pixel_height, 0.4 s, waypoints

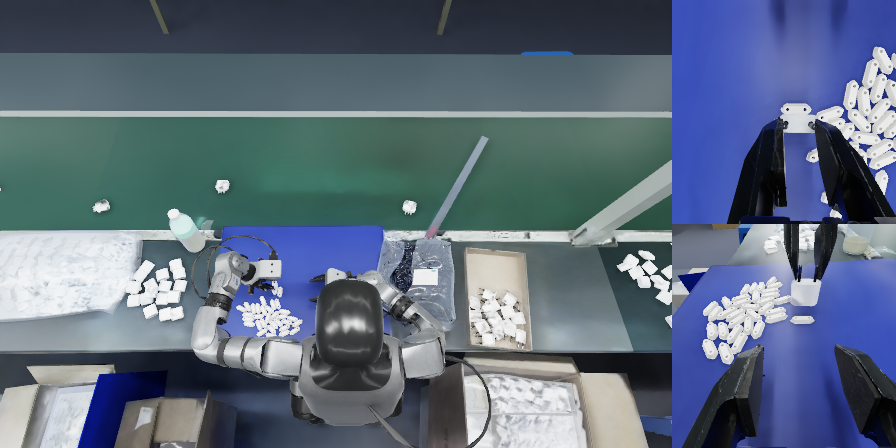R -56 1062 347, -95 32 -2, -1 1 100, 49. L -172 1056 363, 49 87 0, 2 -1 -100, 21. Camera 1122, 1 88 47, 100 -1 0

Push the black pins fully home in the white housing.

R313290060500500500501 L274285062502500499488
